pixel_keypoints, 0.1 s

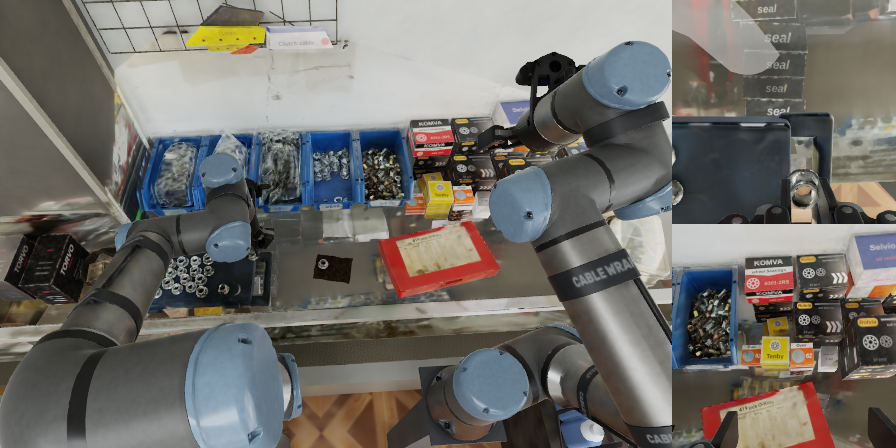R 322 -140 747, -1 8 100, 100 -2 1, 87. L -208 68 991, 1 54 84, 100 -4 1, 22. Camera 964, -1 -54 -84

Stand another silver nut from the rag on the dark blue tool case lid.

L376525490393562491385562491
